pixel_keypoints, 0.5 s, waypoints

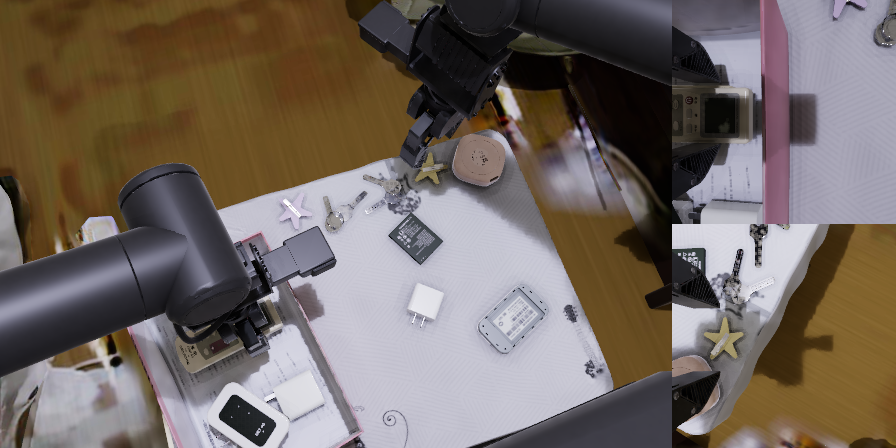R 135 -115 903, 0 30 95, 70 -69 22, 59. L -119 130 864, 0 31 95, 46 84 -27, 57. Camera 905, 0 -30 -95

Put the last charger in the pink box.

R609317501576408500615350501 L395613468424681471396598473
